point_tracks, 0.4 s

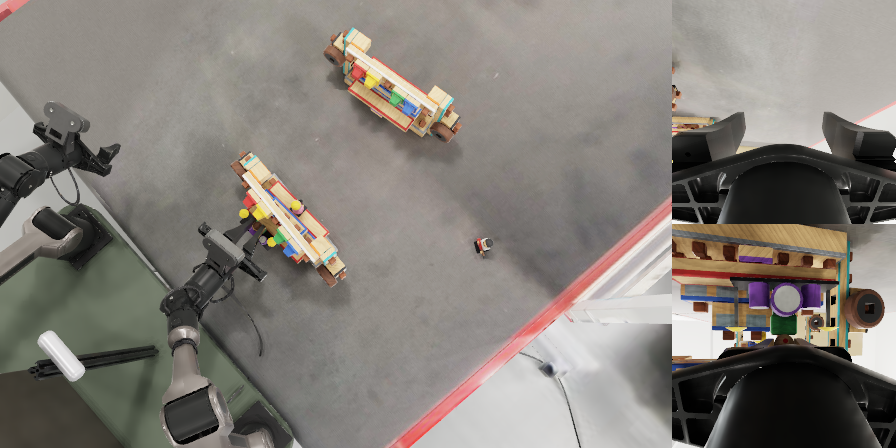R -164 7 1364, 57 -69 45, -79 -60 10, 19. L -475 -169 1321, 32 -40 86, -85 -53 7, 84. Camera 1498, 0 -14 -99
0: (217.2, 269.5, 1.311)
1: (263.1, 233.0, 1.362)
2: (248.2, 221.6, 1.366)
10: (54.4, 157.4, 1.218)
11: (74.1, 124.7, 1.325)
12: (117.4, 151.9, 1.318)

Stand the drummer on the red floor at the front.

0: (223.7, 261.1, 1.313)
1: (268.2, 224.1, 1.364)
2: (254.9, 213.9, 1.367)
10: (54.3, 157.5, 1.218)
11: (74.2, 124.8, 1.325)
12: (117.3, 151.9, 1.317)
